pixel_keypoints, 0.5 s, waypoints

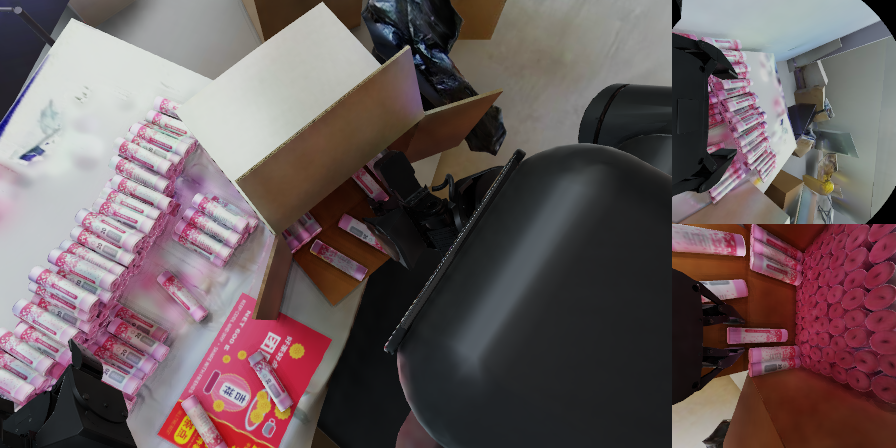R 90 -53 940, -37 -29 88, 77 -63 11, 37. L -397 188 645, -53 -52 67, 77 -62 13, 105. Camera 946, 0 -19 -98

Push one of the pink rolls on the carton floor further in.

R586502500549483502559470499
